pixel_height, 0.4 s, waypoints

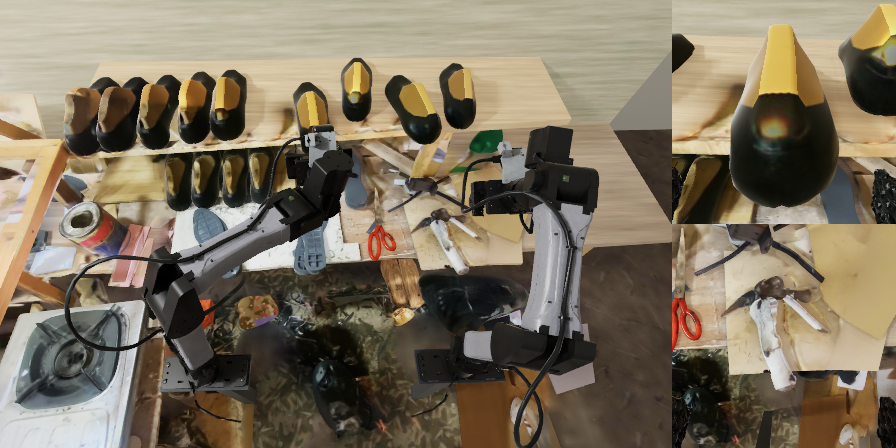R 336 641 447, -1 87 49, 100 -1 4, 94. L -44 614 573, -13 19 97, 99 3 13, 94. Camera 952, 0 85 52, 100 0 0

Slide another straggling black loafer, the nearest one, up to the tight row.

R494201311 L317148336501499499501
